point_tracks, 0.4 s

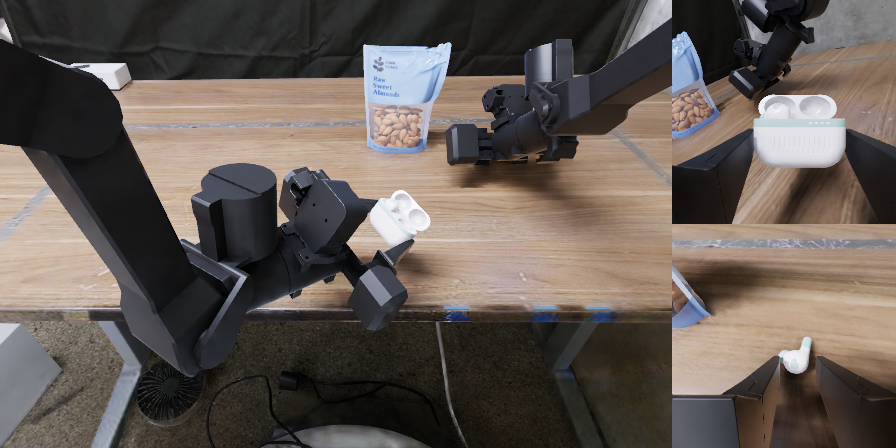R 256 -123 694, -16 3 99, 99 -5 16, 24. L 57 1 450, 80 -29 53, 55 70 -46, 57. Camera 376, -2 -76 -65
0: (523.9, 137.2, 0.575)
1: (469.3, 154.3, 0.690)
2: (492.6, 153.8, 0.697)
10: (296.4, 260.0, 0.387)
11: (407.3, 249.5, 0.432)
12: (366.3, 202.4, 0.468)

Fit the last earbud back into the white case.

0: (526.1, 133.2, 0.568)
1: (473.9, 151.0, 0.684)
2: (490.8, 150.7, 0.689)
10: (296.6, 259.9, 0.387)
11: (396.2, 236.3, 0.441)
12: (376.7, 213.8, 0.458)
